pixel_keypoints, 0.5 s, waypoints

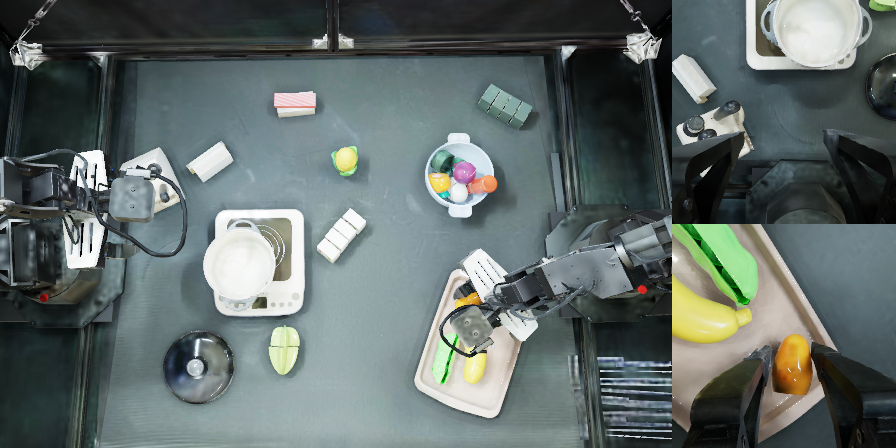R 219 136 955, -36 30 89, -59 -81 3, 29. L -287 -1 807, 35 20 92, 2 98 -22, 61. Camera 994, 0 -23 -97

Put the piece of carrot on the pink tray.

R674598511636625512629611511 L236470500299540500302458500
